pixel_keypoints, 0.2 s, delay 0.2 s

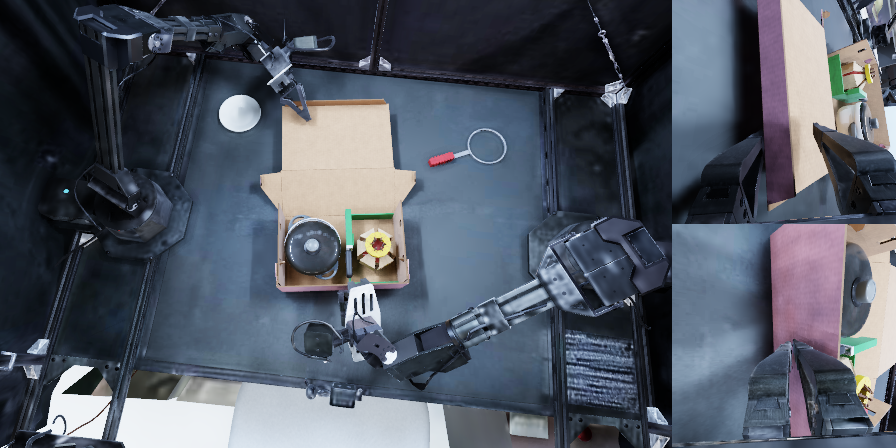R 12 141 831, -38 -33 87, -4 -93 -37, 0. L -66 -247 958, 61 73 32, 2 39 -92, 45. Camera 897, 1 -29 -96

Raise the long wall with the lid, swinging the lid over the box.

R534655498507612498507599498 L436274492471344508471338488
